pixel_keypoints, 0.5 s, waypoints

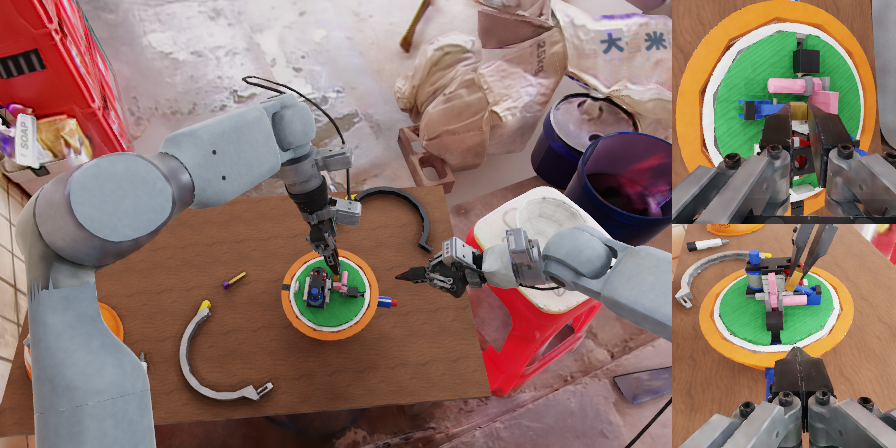R 119 99 841, -87 16 47, 11 -87 49, 0. L 0 86 863, 27 81 52, -8 56 -83, 11. Camera 1381, 0 -50 -87

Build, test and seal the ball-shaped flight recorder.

R627568500 L482497496499572514501561502
